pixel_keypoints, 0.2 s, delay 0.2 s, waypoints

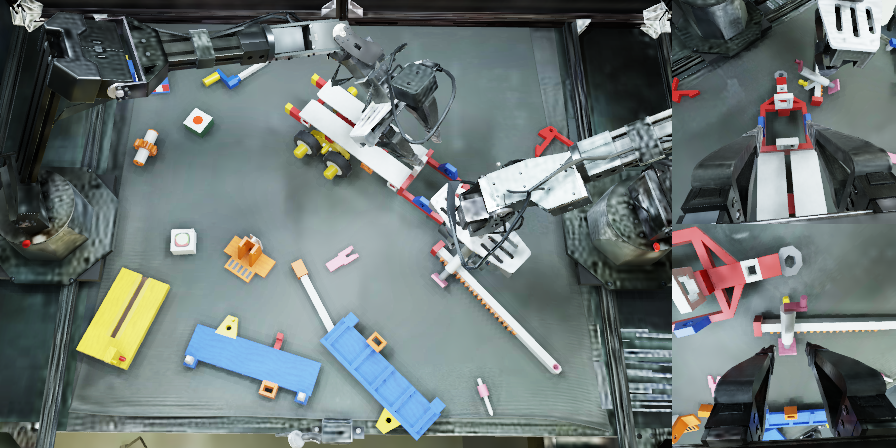R 196 42 961, 3 33 94, 68 68 -26, 29. L 136 -114 956, 64 66 39, -61 75 -28, 43. Camera 993, 0 -35 -93

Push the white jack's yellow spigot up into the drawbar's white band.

R642502500617527499638556500 L544310515578421511603375514
